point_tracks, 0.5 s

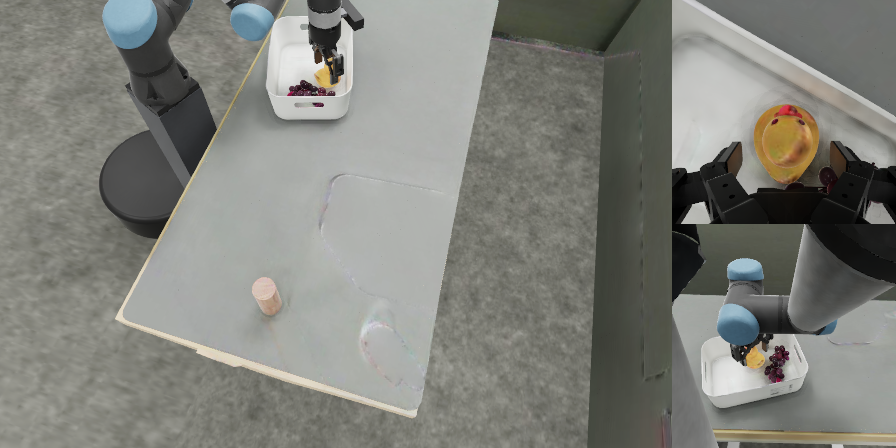R -25 -398 1146, 0 46 89, 48 78 -40, 77. Camera 885, 0 -46 -89
0: (325.2, 30.9, 1.039)
1: (317.5, 58.2, 1.165)
2: (335.2, 82.4, 1.126)

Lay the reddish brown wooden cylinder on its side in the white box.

0: (302.1, 26.8, 0.927)
1: (306.1, 56.4, 1.056)
2: (322.1, 82.8, 1.012)
